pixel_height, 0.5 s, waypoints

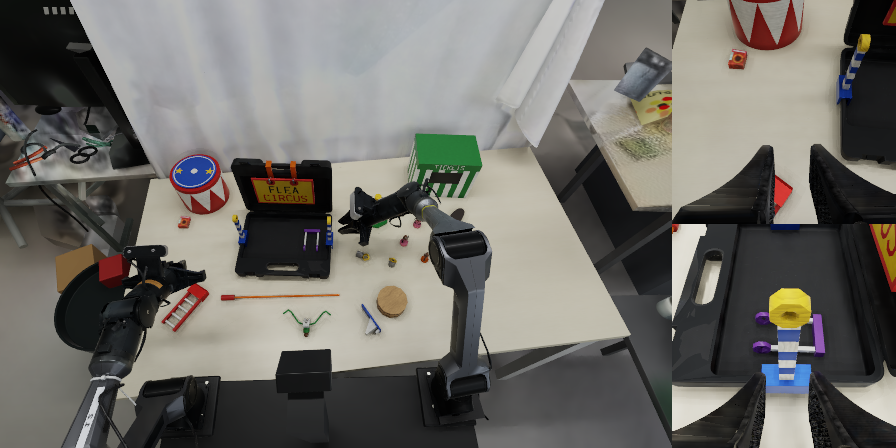R 23 842 538, -77 64 3, 3 -1 100, 24. L -363 728 355, -7 68 73, 99 0 10, 21. Camera 950, 0 84 54, 100 0 0

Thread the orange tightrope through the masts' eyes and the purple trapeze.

R349235107493515485501 L182266210492489485506
